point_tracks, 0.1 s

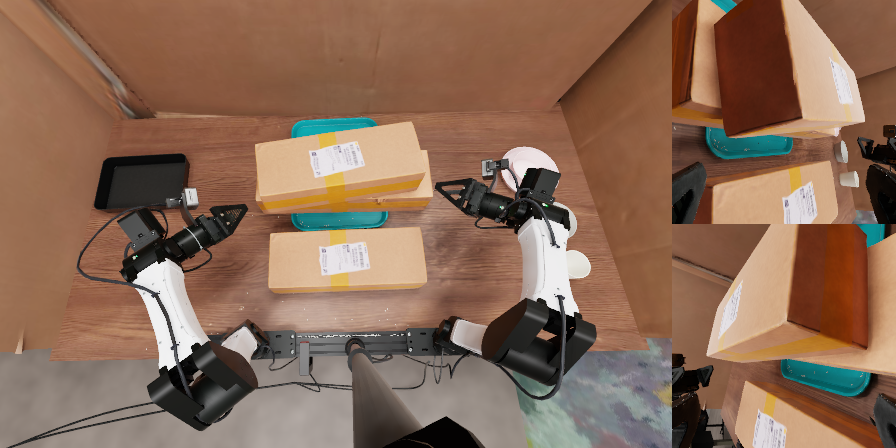R 262 -79 724, -78 -35 51, 52 9 85, 94. L -234 -24 705, 65 -52 56, 55 -19 -81, 94. Camera 900, -1 -33 -94
0: (498.3, 207.5, 0.662)
1: (440.0, 186.5, 0.676)
2: (450.1, 195.2, 0.772)
10: (188.3, 242.2, 0.637)
11: (243.1, 208.1, 0.659)
12: (229.2, 218.9, 0.751)

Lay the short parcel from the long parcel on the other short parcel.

0: (494.5, 192.7, 0.680)
1: (438.7, 173.2, 0.682)
2: (445.3, 181.0, 0.783)
10: (191.6, 229.0, 0.653)
11: (244.0, 195.5, 0.664)
12: (233.2, 205.8, 0.761)
